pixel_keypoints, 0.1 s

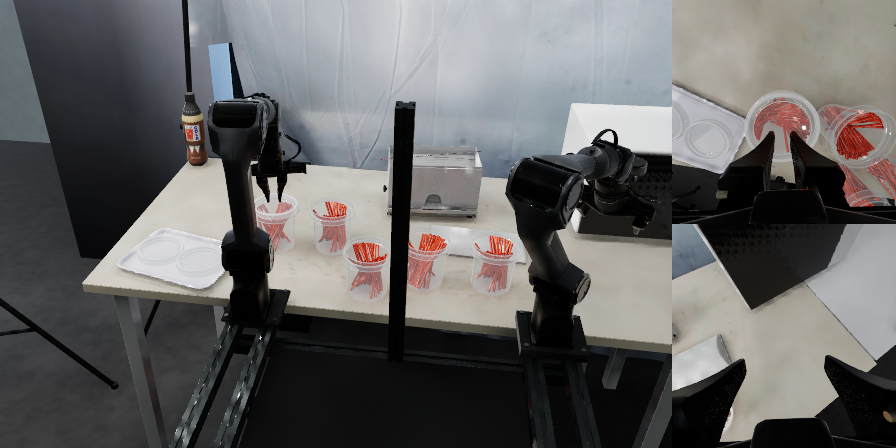R 574 -12 1264, 38 47 80, 76 33 -56, 100. L -150 -69 1457, 2 80 60, 100 -7 6, 20. Camera 836, 0 -86 -52

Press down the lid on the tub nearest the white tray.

R772447500745478500803506500 L435397503446461503432461503
